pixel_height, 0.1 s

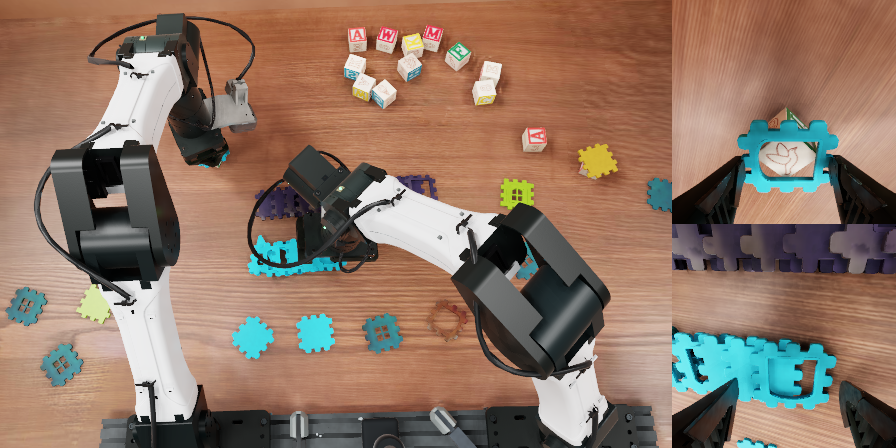R -35 862 236, -21 98 -2, 97 22 8, 70. L -237 844 407, 0 100 -2, 42 -2 -91, 52. Camera 887, -3 95 31, 100 3 0

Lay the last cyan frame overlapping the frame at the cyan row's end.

R328246044502500503506 L204142061504500500496
